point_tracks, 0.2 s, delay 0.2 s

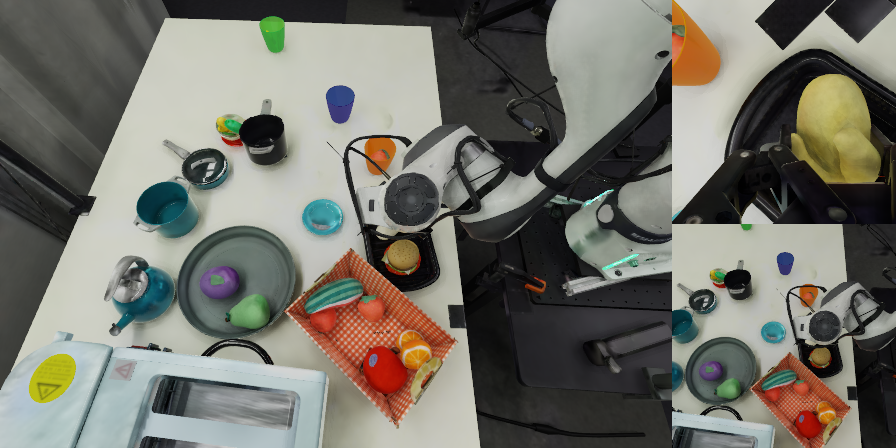R 149 -28 782, 15 1 99, 68 72 -11, 57. Camera 746, 0 -45 -89
0: (404.4, 208.8, 0.663)
1: (390.3, 199.4, 0.786)
2: (414.2, 223.9, 0.777)

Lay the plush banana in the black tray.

0: (403.9, 209.4, 0.667)
1: (385.3, 195.7, 0.790)
2: (415.7, 228.0, 0.781)
